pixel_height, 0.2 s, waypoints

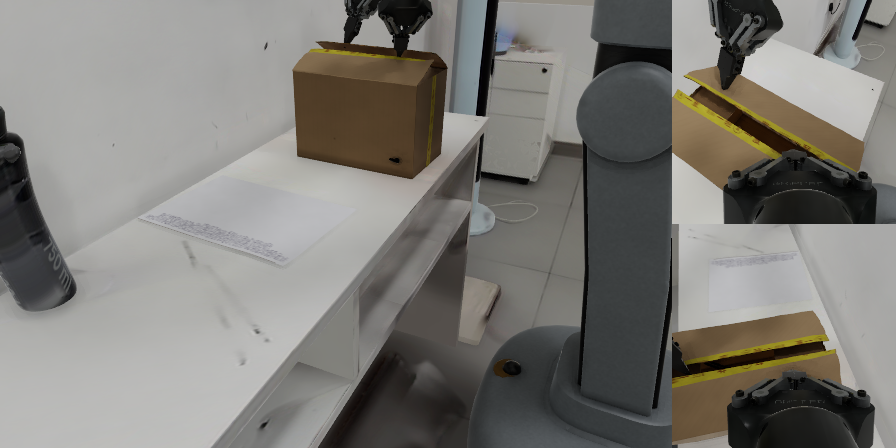R 17 208 1162, -37 84 -41, -76 -1 66, 0. L 113 214 1073, -2 84 55, 100 0 3, 0. Camera 642, -1 47 88, 100 2 0

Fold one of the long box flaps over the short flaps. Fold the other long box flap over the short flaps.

R346043434500500500500 L400046445501500500500
